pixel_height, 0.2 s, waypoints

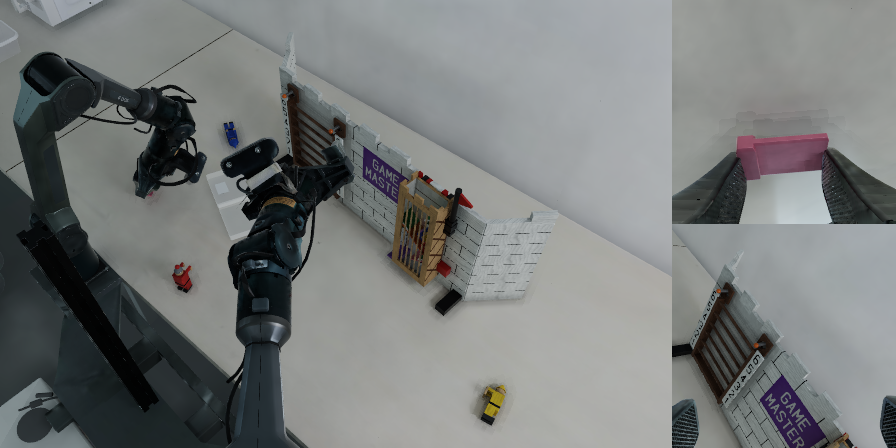R -47 633 591, 17 32 93, 85 -53 3, 100. L -414 976 859, -49 87 4, -13 -3 -99, 43. Camera 1010, -1 79 61, 100 1 0

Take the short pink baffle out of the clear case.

R307164377 L145184028504491499495
